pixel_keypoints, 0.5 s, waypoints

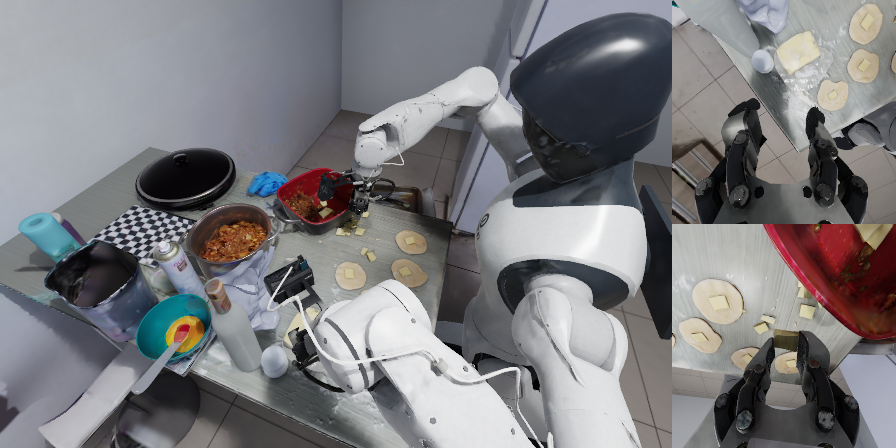R 64 -29 944, -11 68 72, 9 -72 69, 27. L -35 193 534, -29 32 90, 81 -41 41, 51. Camera 1045, 0 -70 -71

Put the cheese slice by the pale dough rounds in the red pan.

R514411567506459573508453552 L500666500496651498464683502
